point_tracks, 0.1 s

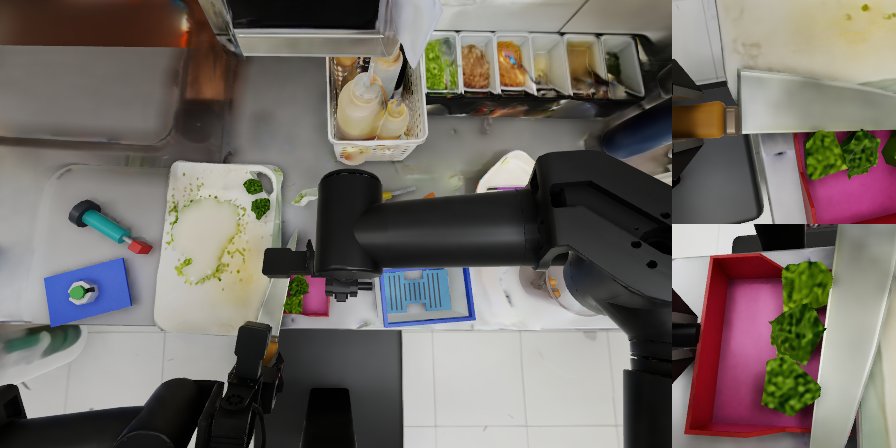R 11 123 664, 1 39 92, 3 -92 39, 18. L -136 266 649, 3 -7 100, 99 17 -1, 29. Camera 707, 1 -14 -99
0: (342.0, 269.4, 0.553)
1: (341.2, 294.6, 0.656)
2: (341.7, 275.7, 0.671)
10: (249.3, 395.1, 0.529)
11: (279.0, 361.2, 0.648)
12: (254.7, 356.9, 0.649)

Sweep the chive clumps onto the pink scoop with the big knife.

0: (342.0, 269.4, 0.553)
1: (341.4, 290.0, 0.659)
2: (341.6, 280.1, 0.667)
10: (252.3, 394.2, 0.529)
11: (279.1, 360.2, 0.649)
12: (259.6, 356.7, 0.649)
